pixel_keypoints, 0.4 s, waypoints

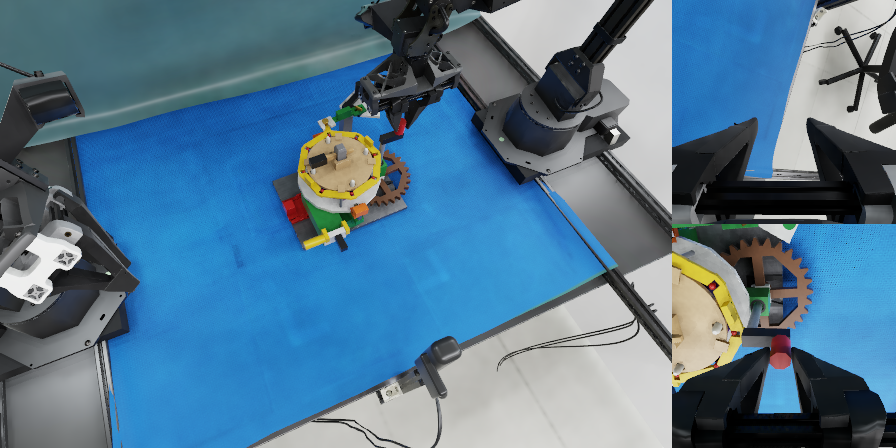R 109 -173 631, -2 46 89, 91 -36 21, 16. L -206 45 364, 55 50 67, 59 35 -73, 37. Camera 646, 2 -46 -89

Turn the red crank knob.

R577280472557371479567366474 L144470500293591495283550504
